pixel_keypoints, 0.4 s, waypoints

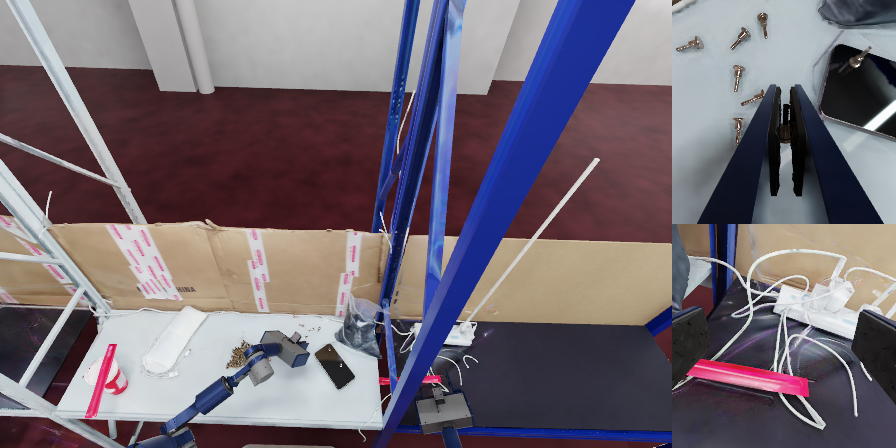R 321 510 1128, 1 -40 92, 96 -24 -12, 86. L -119 455 1266, 42 25 87, 79 36 -49, 4. Camera 1281, 2 -70 -71

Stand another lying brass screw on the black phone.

R605776500580732500611723500 L464703497487688491485684488
